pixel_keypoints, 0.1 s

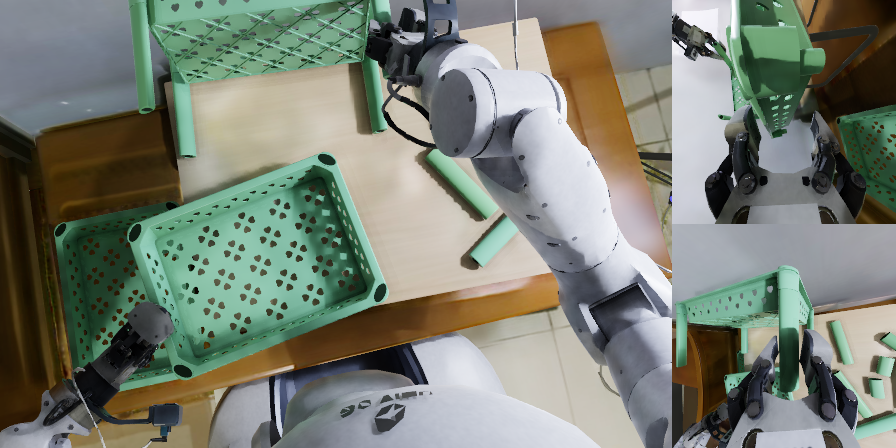R 58 -229 737, -34 -55 76, 93 -8 36, 30. L -239 131 879, 67 -68 30, -13 29 95, 72. Camera 1153, 0 -15 -99

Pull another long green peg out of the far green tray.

R595266500541212507557212493 L250711452319643486330614493
